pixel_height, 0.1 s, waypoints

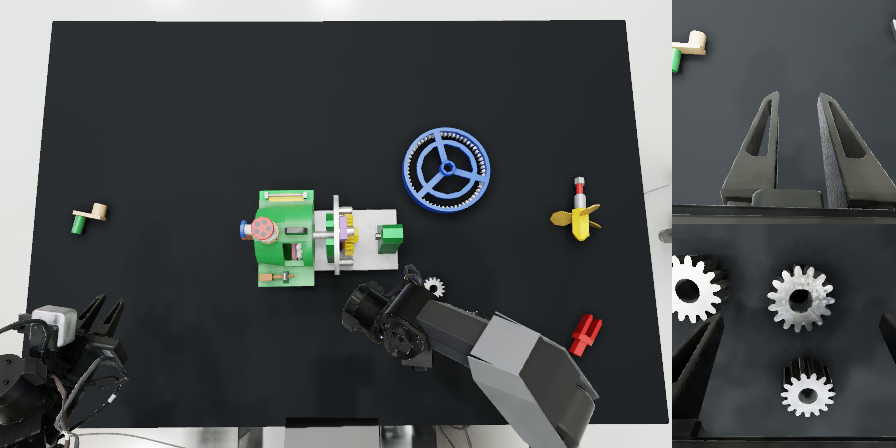R 157 807 -77, 34 94 -1, -4 0 -100, 92. L -337 663 -28, 12 61 78, 99 0 -15, 21. Camera 853, 0 99 14, 100 0 0

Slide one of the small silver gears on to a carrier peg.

R426329046500499499497 L110304190500500500500
